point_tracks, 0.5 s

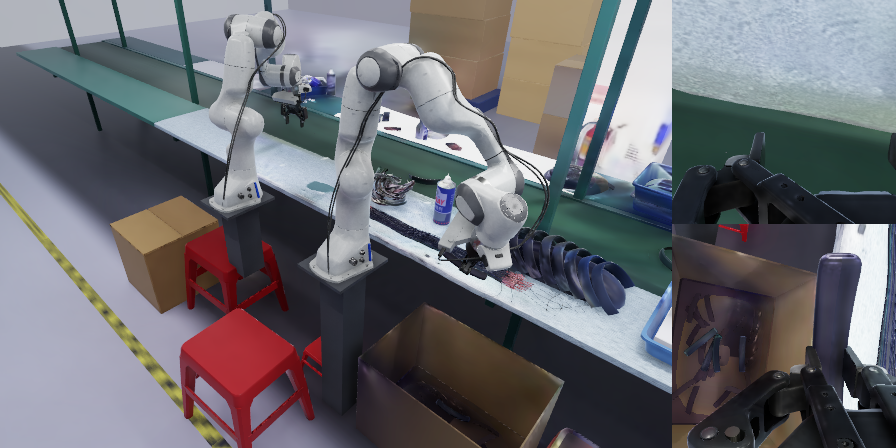R 379 123 1319, -7 47 88, 56 -71 43, 22. L -209 -499 2270, 0 84 54, -85 -29 45, 88. Camera 1675, 0 -84 -54
0: (479.3, 248.6, 1.214)
1: (461.7, 271.2, 1.310)
2: (467.9, 260.5, 1.328)
10: (293.5, 102.2, 2.204)
11: (286.3, 123.6, 2.294)
12: (303.4, 127.6, 2.245)

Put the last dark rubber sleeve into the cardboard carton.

0: (477.4, 317.2, 1.236)
1: (463.9, 330.8, 1.338)
2: (467.5, 325.7, 1.346)
10: (293.5, 102.2, 2.205)
11: (286.3, 123.6, 2.294)
12: (303.4, 127.6, 2.245)
